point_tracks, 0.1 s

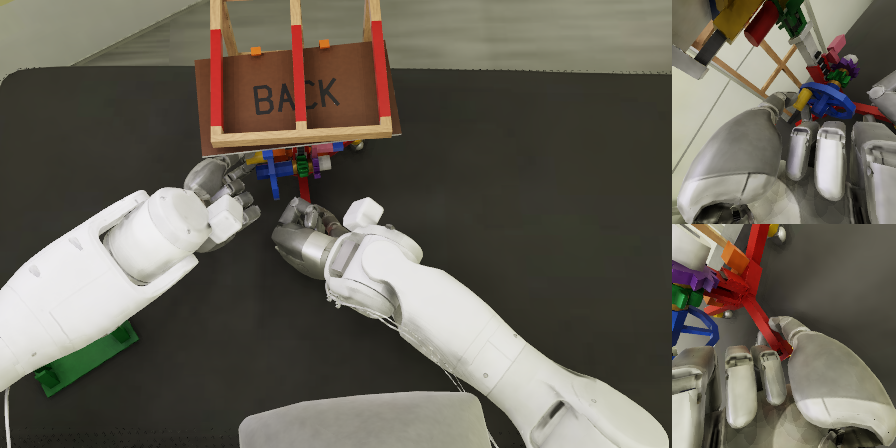R -44 -19 1035, -6 -65 76, 100 -6 2, 12, tips -45 -81 193, -43 -98 193, -28 -73 100, -8 -77 94, 10 -85 84. L -118 -92 938, 67 -66 35, 0 47 88, 13, tips -45 82 191, -45 104 190, -28 77 99, -7 79 94, 11 85 83. Camera 1015, 0 -32 -95
0: (309.4, 266.3, 0.944)
1: (296.9, 212.1, 1.034)
2: (317.7, 210.8, 1.035)
3: (-0.045, -0.081, 0.193)
4: (-0.043, -0.098, 0.193)
5: (-0.028, -0.073, 0.100)
6: (-0.008, -0.077, 0.094)
7: (0.010, -0.085, 0.084)
10: (186.1, 214.0, 0.896)
11: (252.1, 163.7, 0.953)
12: (249.4, 150.3, 0.923)
13: (-0.045, 0.082, 0.191)
14: (-0.045, 0.104, 0.190)
15: (-0.028, 0.077, 0.099)
16: (-0.007, 0.079, 0.094)
17: (0.011, 0.085, 0.083)

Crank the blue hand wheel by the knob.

0: (310.6, 265.8, 0.946)
1: (302.7, 211.3, 1.036)
2: (315.8, 210.6, 1.037)
3: (-0.045, -0.080, 0.193)
4: (-0.043, -0.099, 0.194)
5: (-0.028, -0.073, 0.099)
10: (188.5, 219.2, 0.898)
11: (254.9, 167.3, 0.948)
12: (253.1, 159.2, 0.931)
13: (-0.046, 0.081, 0.191)
